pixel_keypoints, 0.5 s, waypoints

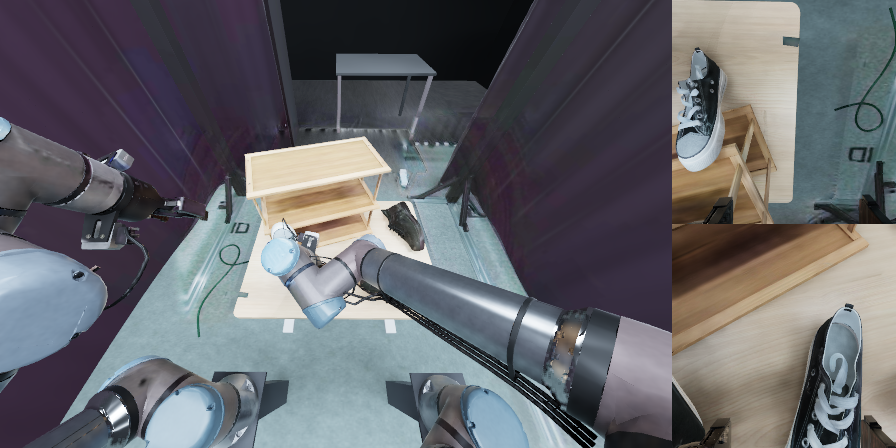R -60 155 668, 17 30 94, 95 20 -23, 87. L -356 -18 456, 0 20 98, -100 1 0, 88. Camera 763, 0 -62 -79

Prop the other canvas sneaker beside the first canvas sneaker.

R484557536482559535508581499
